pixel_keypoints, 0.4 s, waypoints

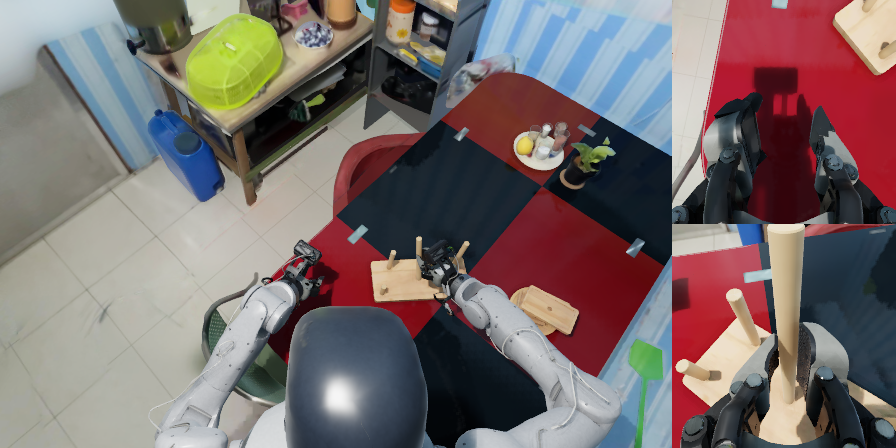R 248 94 1272, -56 -48 67, 80 -52 30, 14. L -61 143 1204, 40 -21 89, 83 49 -26, 36. Camera 1300, 1 -48 -88

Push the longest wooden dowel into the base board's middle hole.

R620597505586559497591554494 L457599500485583501471570499
